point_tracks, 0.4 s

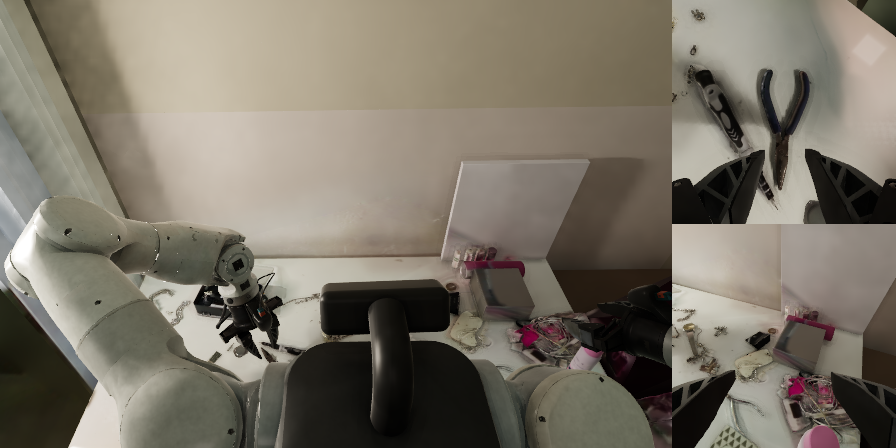R 454 169 748, -30 -7 95, 92 -27 27, 80. L -160 279 935, 22 86 45, -75 45 -49, 34. Camera 876, -1 -75 -67
0: (656.8, 339.9, 0.634)
1: (566.6, 327.0, 0.735)
2: (608.6, 308.8, 0.762)
10: (247.9, 306.4, 0.881)
11: (254.7, 354.9, 0.922)
12: (274.6, 340.7, 0.948)

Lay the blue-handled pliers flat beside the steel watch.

10: (252.7, 305.5, 0.884)
11: (257.1, 354.0, 0.925)
12: (277.5, 341.0, 0.950)
